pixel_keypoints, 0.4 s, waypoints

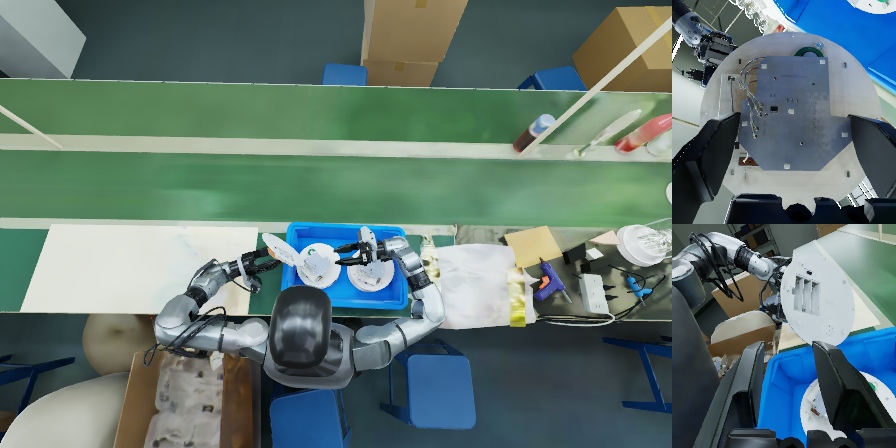R 6 93 815, -99 14 2, -9 -71 70, 33. L -183 95 869, 92 -30 26, -37 -36 86, 76. Camera 1041, 2 -33 -94

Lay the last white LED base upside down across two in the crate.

R519531524482559503478543498 L410559485448533480454561505
